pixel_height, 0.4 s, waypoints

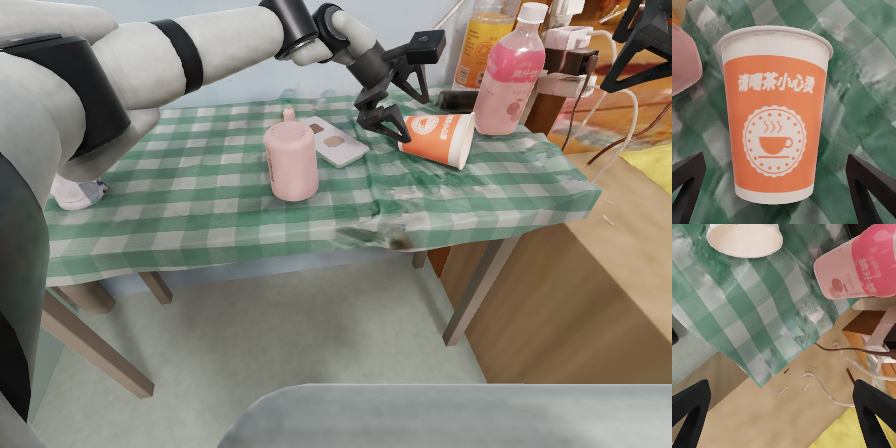R 331 145 410, -14 90 41, 45 -31 84, 89. L 126 271 505, 69 72 -8, -42 31 -85, 88. Base. Camera 345, 0 72 69, 100 0 0

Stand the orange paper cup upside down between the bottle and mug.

R620057200 L423136038500500500502 B500500500
